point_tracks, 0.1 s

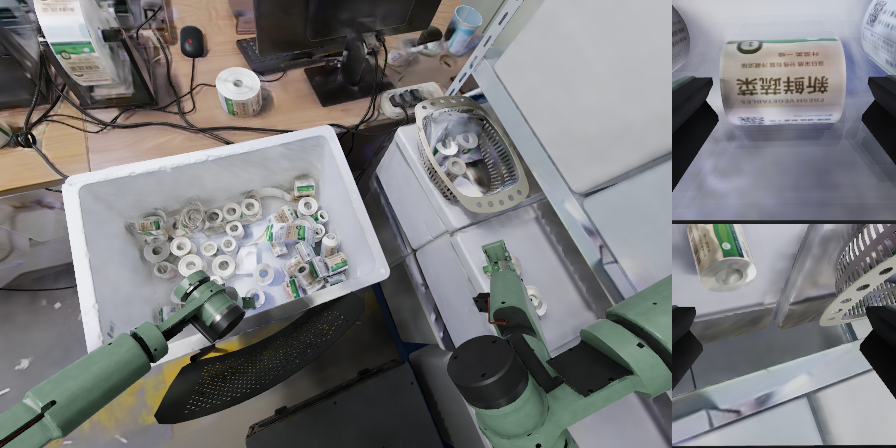R 311 78 518, 43 -33 84, -47 -87 -10, 74. L -285 237 768, -15 41 90, 95 -18 24, 68. Camera 880, 17 -35 -92
0: (514.8, 305.0, 0.417)
1: (519.1, 289.4, 0.523)
2: (497.7, 244.7, 0.513)
10: (219.9, 305.9, 0.660)
11: (246.3, 308.7, 0.778)
12: (211.9, 317.0, 0.757)

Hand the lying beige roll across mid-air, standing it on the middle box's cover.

0: (514.6, 305.1, 0.417)
1: (519.2, 289.8, 0.523)
2: (497.3, 244.4, 0.513)
10: (220.6, 306.5, 0.662)
11: (247.1, 308.9, 0.781)
12: (212.4, 317.5, 0.759)
